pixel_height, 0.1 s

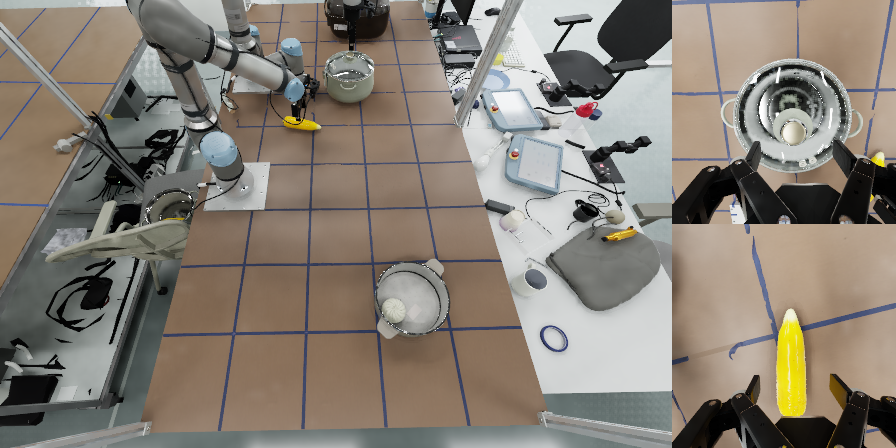R -172 922 1090, 0 100 0, -22 0 -98, 88. L 59 767 1372, 0 100 0, 2 0 -100, 87. Camera 1005, -1 88 48, 100 1 0

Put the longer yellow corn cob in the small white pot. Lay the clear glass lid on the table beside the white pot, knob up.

R299115078500501500500 L351045238500500500500
